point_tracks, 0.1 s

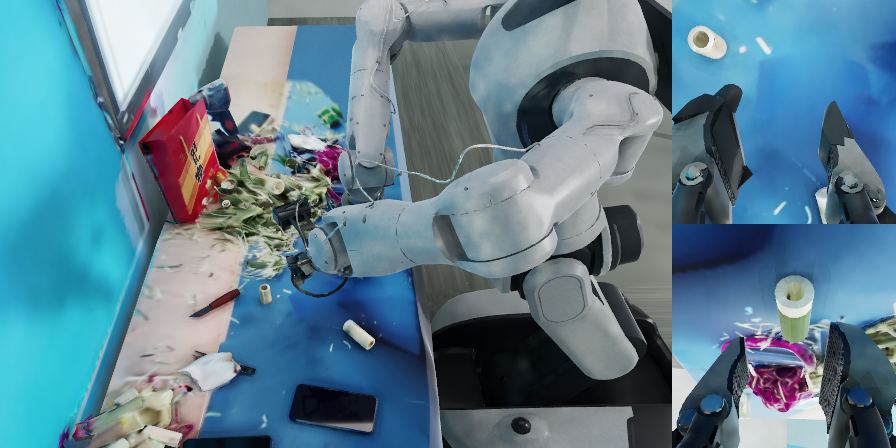R 46 -10 1318, -5 42 91, -98 14 -12, 41. L -58 86 1119, -30 23 93, 87 -33 36, 40. Camera 942, -1 -74 -67
0: (360.0, 196.4, 1.209)
1: (368.0, 218.0, 1.321)
2: (342.7, 221.6, 1.314)
10: (323.8, 256.0, 1.008)
11: (320.2, 261.4, 1.129)
12: (293.9, 272.0, 1.108)

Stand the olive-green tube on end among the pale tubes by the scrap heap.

0: (359.9, 198.2, 1.206)
1: (366.6, 218.4, 1.321)
2: (341.1, 222.2, 1.311)
10: (324.0, 256.0, 1.002)
11: (320.5, 262.4, 1.123)
12: (293.6, 273.7, 1.100)
